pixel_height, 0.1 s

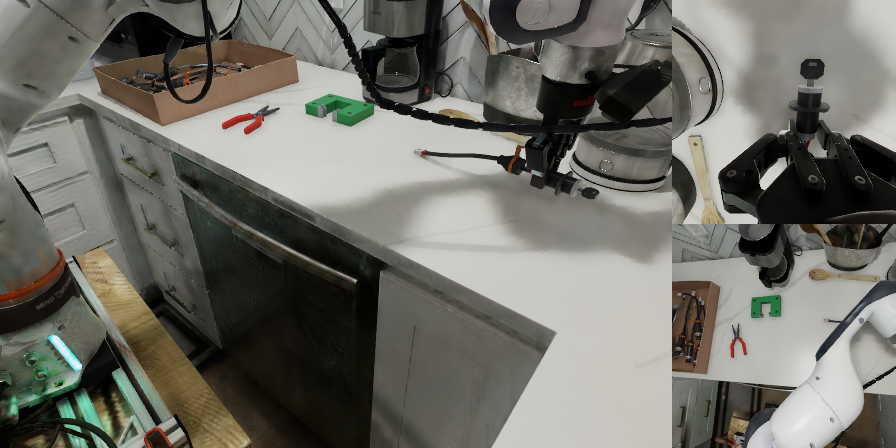R 331 340 605, 8 99 8, -74 11 -66, 27. Camera 392, -1 58 81, 100 2 0

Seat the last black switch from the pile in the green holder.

R529142112498513501473
